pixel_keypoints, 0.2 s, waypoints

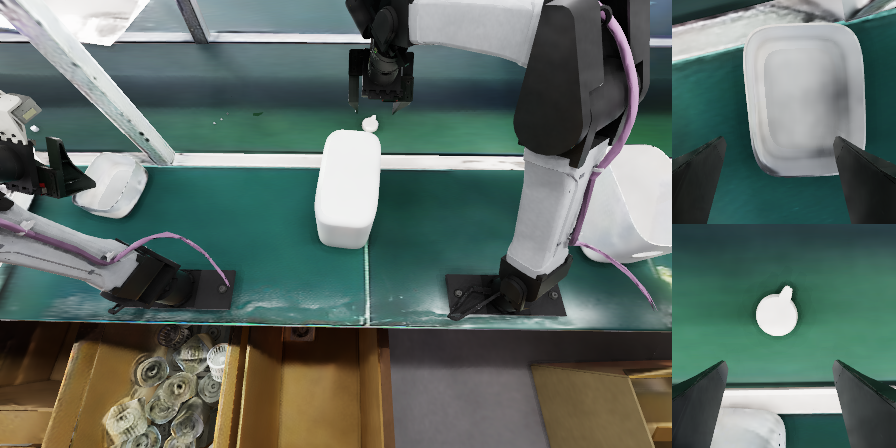R 90 -267 636, 2 -7 100, 100 3 -2, 79. L -524 -93 552, 16 -30 94, 97 22 -9, 81. Camera 567, -1 -39 -92

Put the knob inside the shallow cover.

R547290501517323501563325500 L148447503247437506205427503
